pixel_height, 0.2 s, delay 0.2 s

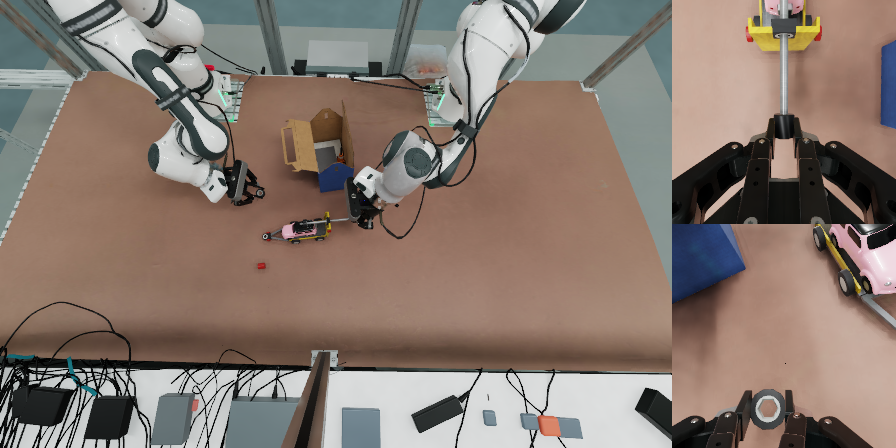R -277 874 414, 55 83 11, -18 25 -95, 31. L 73 830 301, -32 95 -2, -11 -1 99, 20. Camera 932, 1 95 32, 100 -1 0

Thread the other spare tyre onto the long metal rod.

R265199061526537496469 L356218102500500500480
